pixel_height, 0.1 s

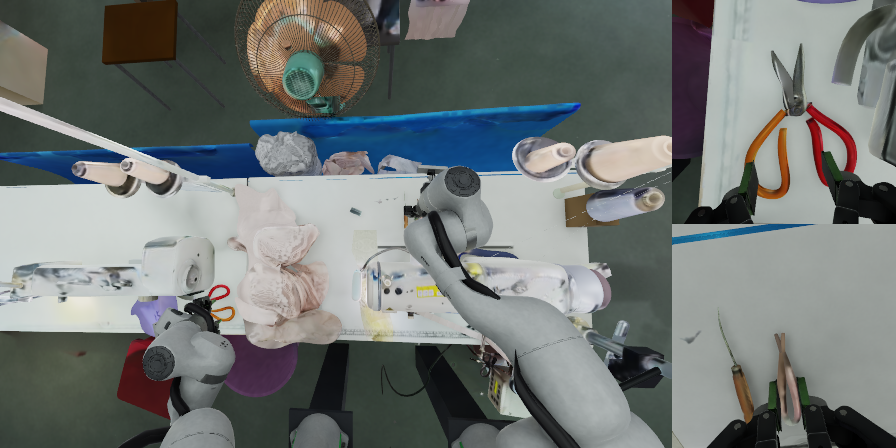R 187 896 80, -4 99 -11, 100 4 0, 20. L -484 871 -234, -20 98 5, -28 -10 95, 63. Camera 912, -9 99 6, 100 9 0

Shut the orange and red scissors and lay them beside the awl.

R420215016501500499480 L215312040500500500501
